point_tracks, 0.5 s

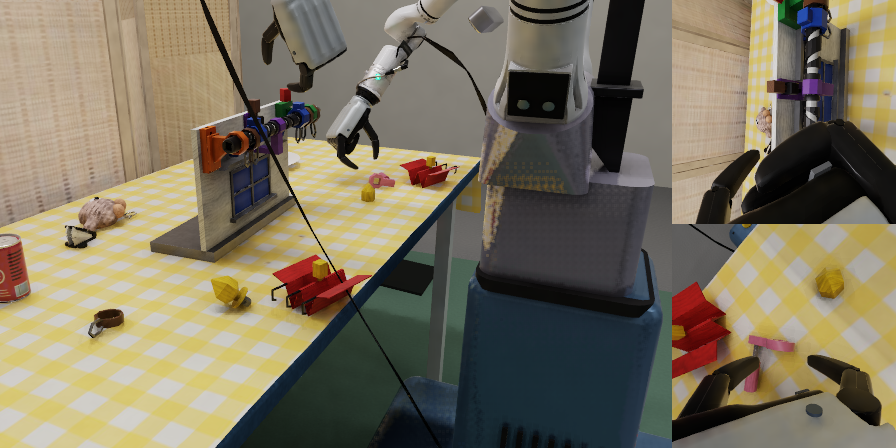R 65 -139 1302, 48 88 4, -85 47 -25, 43, tips -7 68 134, -6 131 141, -14 89 85, -32 88 81, -51 93 79. L -84 -227 877, -55 44 70, 66 75 4, 40, tips 13 65 135, 15 126 142, 20 86 84, 37 87 77, 55 94 72. Camera 391, 0 -93 -35
0: (339.3, 114.0, 1.297)
1: (376.7, 155.4, 1.310)
2: (353.2, 167.9, 1.294)
3: (-0.007, 0.068, 0.134)
4: (-0.006, 0.131, 0.141)
5: (-0.014, 0.089, 0.085)
6: (-0.032, 0.088, 0.081)
7: (-0.051, 0.093, 0.079)
10: (323.3, 17.5, 0.793)
11: (293.4, 88.0, 0.878)
12: (267.1, 57.6, 0.876)
13: (0.013, 0.065, 0.135)
14: (0.015, 0.126, 0.142)
15: (0.020, 0.086, 0.084)
16: (0.037, 0.087, 0.077)
17: (0.055, 0.094, 0.072)

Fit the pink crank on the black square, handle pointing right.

0: (342.3, 119.6, 1.326)
1: (380.8, 158.7, 1.319)
2: (353.6, 172.5, 1.311)
3: (-0.007, 0.069, 0.134)
10: (323.2, 17.3, 0.793)
11: (294.3, 88.9, 0.879)
12: (266.1, 56.3, 0.876)
14: (0.015, 0.126, 0.141)
17: (0.056, 0.094, 0.073)
